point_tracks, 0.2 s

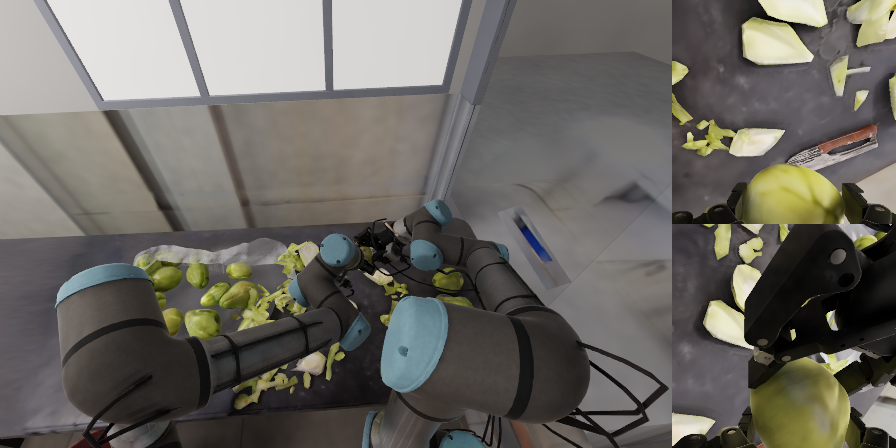R 89 102 981, -61 43 66, -73 -63 -27, 71. L 74 125 966, 23 21 95, -82 -49 31, 78. Camera 974, -1 -70 -71
0: (388.6, 240.4, 0.901)
1: (371.9, 262.5, 0.993)
2: (352.7, 246.3, 0.969)
10: (351.7, 258.0, 0.852)
11: (346.0, 254.0, 0.981)
12: (371.1, 269.6, 0.951)

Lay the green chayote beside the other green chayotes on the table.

0: (388.6, 240.4, 0.901)
1: (367.8, 259.0, 0.988)
2: (357.0, 249.9, 0.974)
10: (351.4, 257.6, 0.844)
11: (344.6, 252.9, 0.975)
12: (372.2, 270.2, 0.941)
